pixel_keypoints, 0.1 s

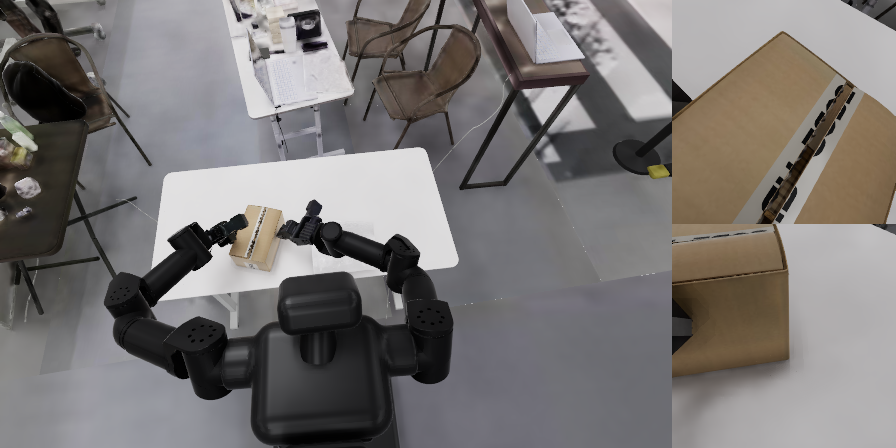R -212 39 1347, -62 10 77, 67 58 47, 0. L -385 25 1363, 20 -12 97, 49 87 1, 0. Camera 1286, -2 -47 -88

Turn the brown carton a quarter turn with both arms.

R462510501443513500447517500 L387521496403517497401510497
